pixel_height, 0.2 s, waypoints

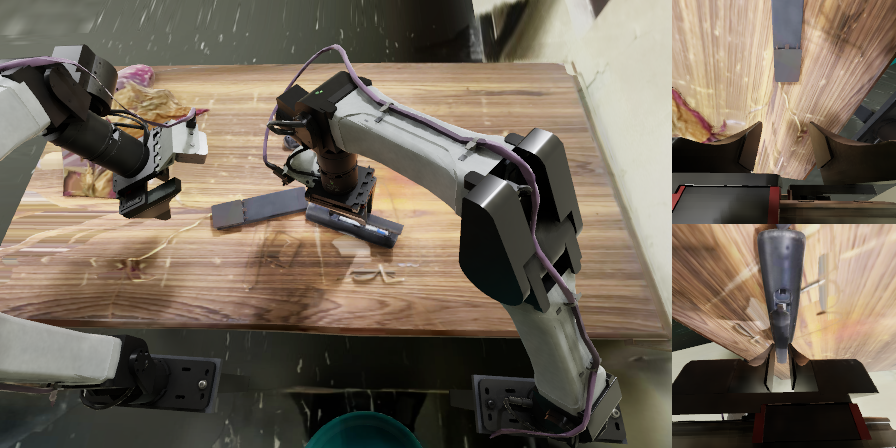R 22 561 279, 3 100 -3, 38 1 93, 21. L -311 505 296, 34 94 9, 24 0 -97, 75. Camera 628, -4 91 42, 100 4 0

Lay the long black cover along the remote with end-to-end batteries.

R359219039502499502484 L165194123500500500501
